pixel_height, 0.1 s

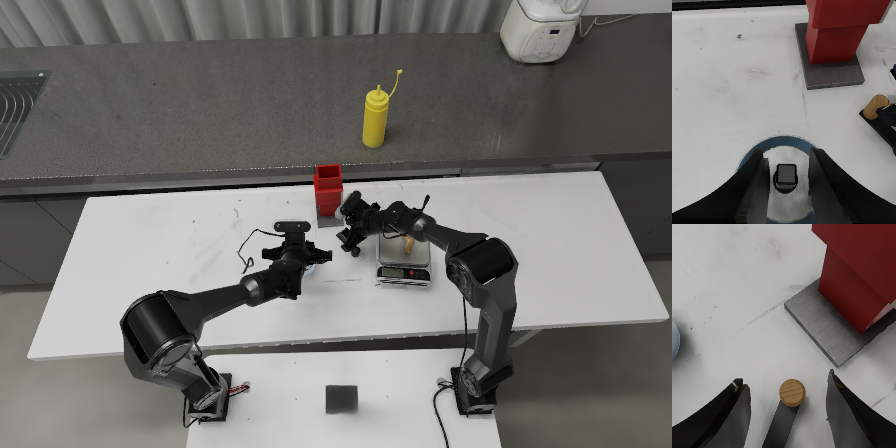R 20 918 552, -55 77 32, 52 2 85, 43. L -91 858 469, 3 70 72, 100 1 -4, 22. Camera 983, -1 85 53, 100 1 0

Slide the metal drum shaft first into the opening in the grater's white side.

R345226075503500501501 L301246125500499499478
